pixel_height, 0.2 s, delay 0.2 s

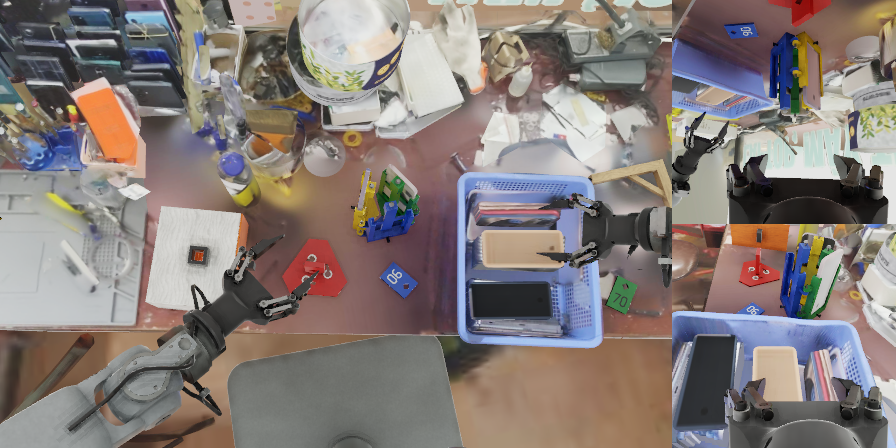R 356 1090 264, -67 72 16, 7 -15 99, 77. L -57 949 191, 66 38 65, -70 0 72, 76. Camera 1228, 0 97 25, 100 0 0

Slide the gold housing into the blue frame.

R556238129490496504501 L298256279500500500500
